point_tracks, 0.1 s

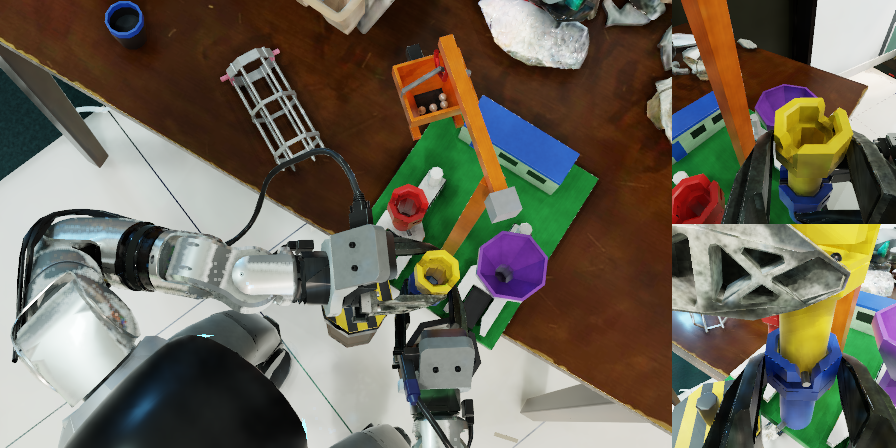R 95 67 884, -2 -94 33, 100 -1 2, 40. L 93 49 825, 98 -2 19, 7 97 -25, 40. Camera 987, 0 -24 -97
0: (435.2, 406.5, 0.844)
1: (399.4, 289.2, 0.883)
2: (457.3, 288.3, 0.885)
10: (309.5, 278.4, 0.802)
11: (435.3, 305.0, 0.818)
12: (429.2, 244.1, 0.833)

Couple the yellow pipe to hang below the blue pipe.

0: (432.2, 406.1, 0.845)
1: (416.4, 288.4, 0.884)
2: (435.8, 288.2, 0.884)
10: (308.1, 280.6, 0.796)
11: (432.6, 285.3, 0.817)
12: (430.3, 264.8, 0.822)
